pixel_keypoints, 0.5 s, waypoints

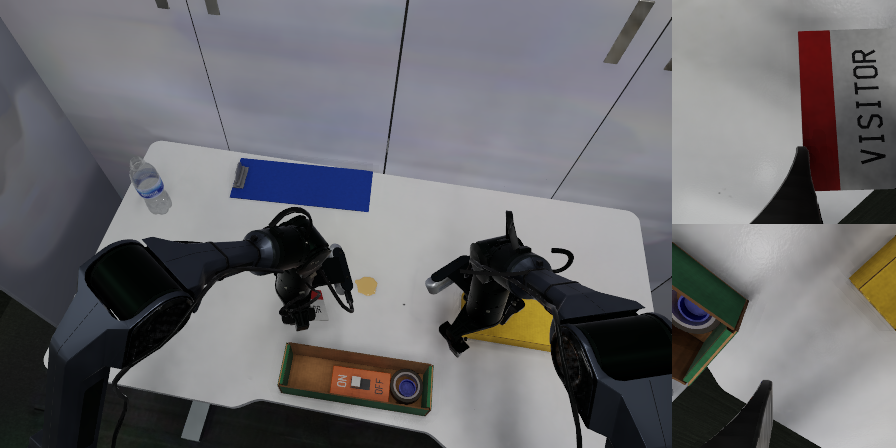R 248 190 854, 9 65 76, 83 -47 30, 99. L -81 139 865, -16 50 85, 25 85 -46, 61. Camera 958, 0 -52 -85

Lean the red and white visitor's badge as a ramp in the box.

R740591521706681515721595542 L482661428458724432466658437
